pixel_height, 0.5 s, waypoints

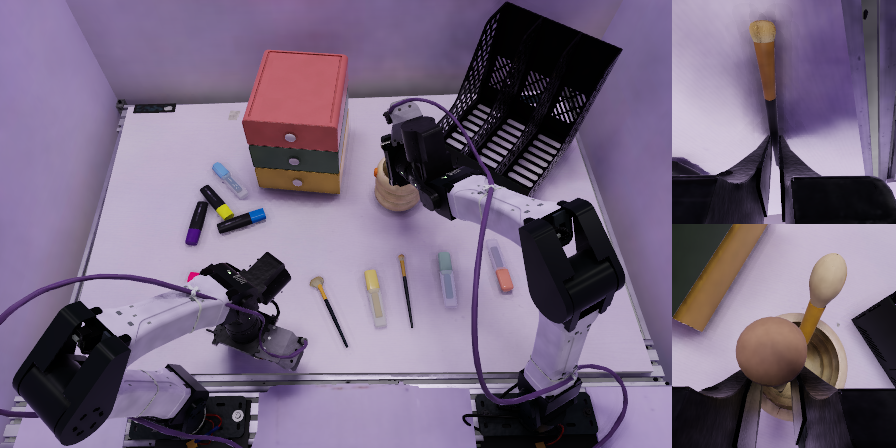R 95 817 656, -30 48 82, 93 -3 36, 20. L -218 929 324, -3 100 -1, -37 -2 -93, 5. Camera 942, -2 85 53, 100 3 0

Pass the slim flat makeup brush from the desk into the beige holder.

R393164124499499499515 L239339004500499496495
